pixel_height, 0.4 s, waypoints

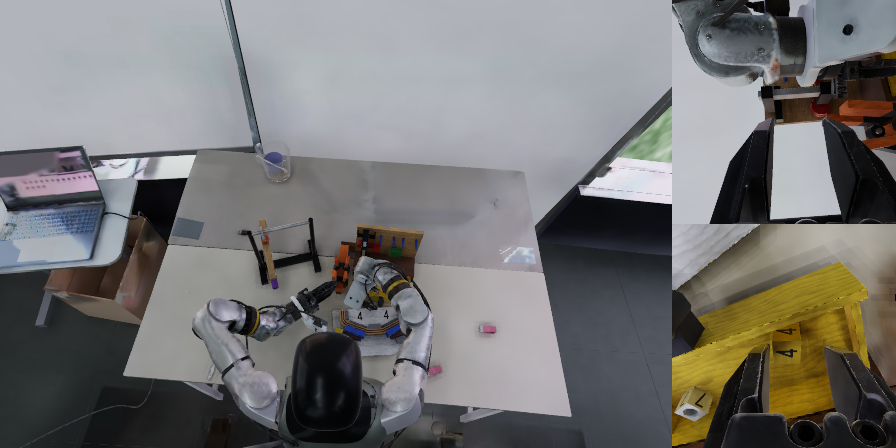R 90 1100 444, 6 99 16, -88 -2 48, 30. L -9 984 392, 82 2 58, -6 100 5, 26. Camera 1136, 0 86 51, 100 0 0

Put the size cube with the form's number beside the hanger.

R367287026499500499499 L333287152500500500501
